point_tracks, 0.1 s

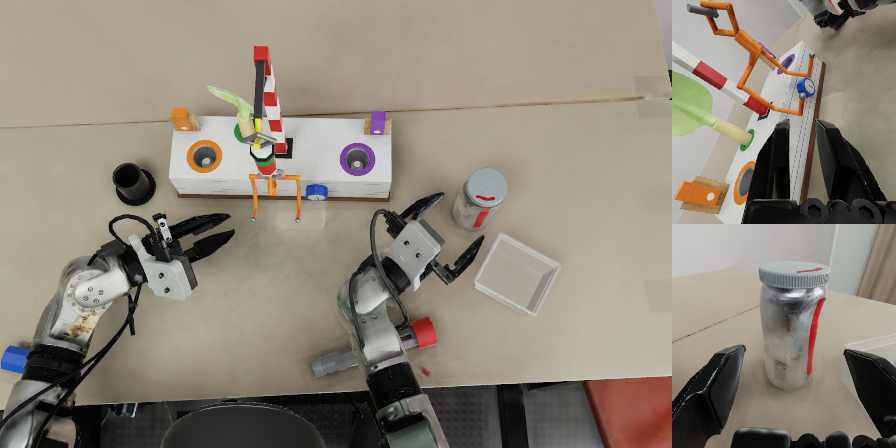R 159 -5 901, 75 -60 27, 65 73 -21, 73. L -140 3 860, 86 -39 34, 21 86 46, 19. Camera 924, 0 -29 -96
0: (390.2, 277.1, 0.868)
1: (433.0, 194.9, 0.910)
2: (481.7, 246.2, 0.891)
10: (132.1, 266.0, 0.819)
11: (228.2, 239.8, 0.868)
12: (219.4, 213.1, 0.851)

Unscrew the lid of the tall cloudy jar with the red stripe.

0: (384.1, 277.5, 0.866)
1: (424.9, 193.3, 0.907)
2: (475.5, 243.7, 0.888)
10: (132.1, 265.9, 0.818)
11: (228.4, 240.2, 0.869)
12: (219.4, 212.7, 0.850)
